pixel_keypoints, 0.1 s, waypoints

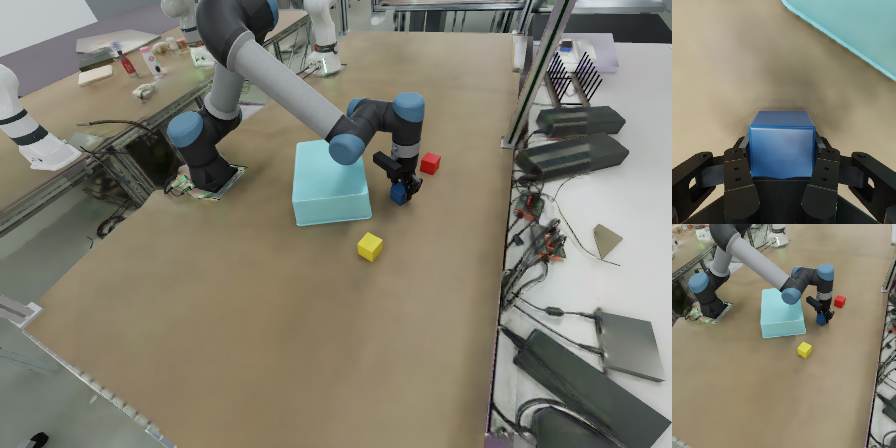R 208 -104 898, 11 65 76, -56 -59 58, 47. Camera 667, -11 -65 -76

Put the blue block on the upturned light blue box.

R568371427568427447562421422
